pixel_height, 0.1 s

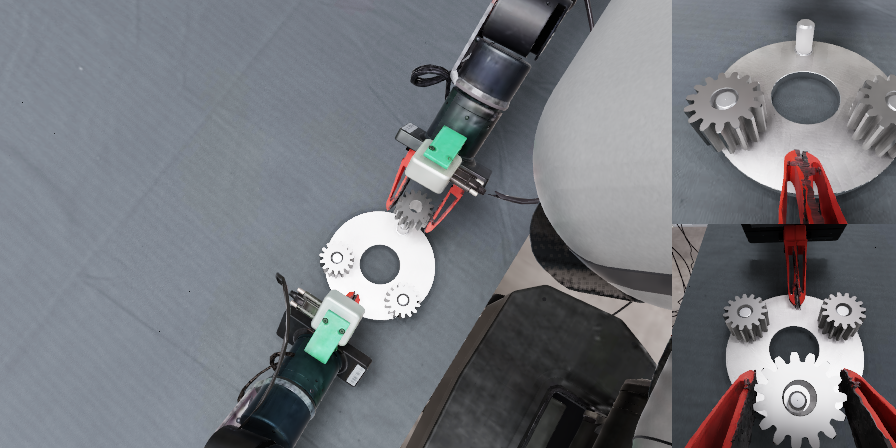R 90 626 189, -44 61 -67, -84 -1 54, 42. L 18 691 89, 46 50 73, 84 2 -54, 0. Camera 708, 0 96 26, 100 0 0

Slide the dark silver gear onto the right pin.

R413208079501500499458 L348311009496500502500
